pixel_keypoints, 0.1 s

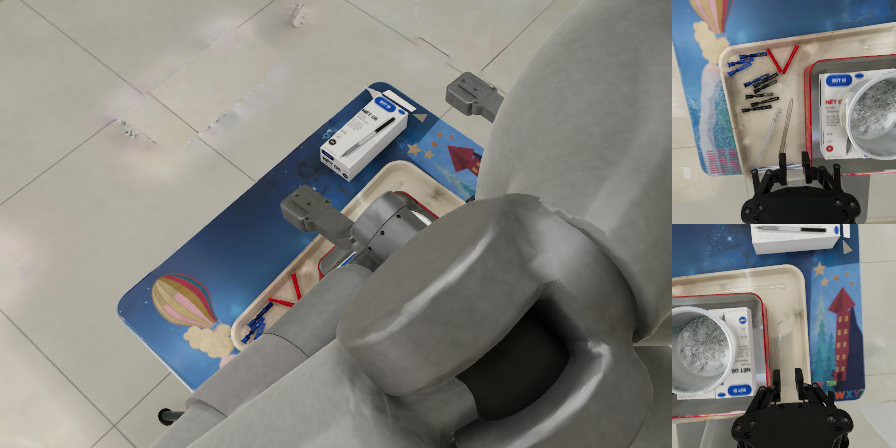R 202 -38 1033, -28 24 93, 68 -63 37, 18. L 32 119 940, -13 39 91, 69 -63 37, 19. Camera 1003, 0 -50 -86

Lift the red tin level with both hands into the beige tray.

R688412498635467498654439499 L540595494533623495513655495
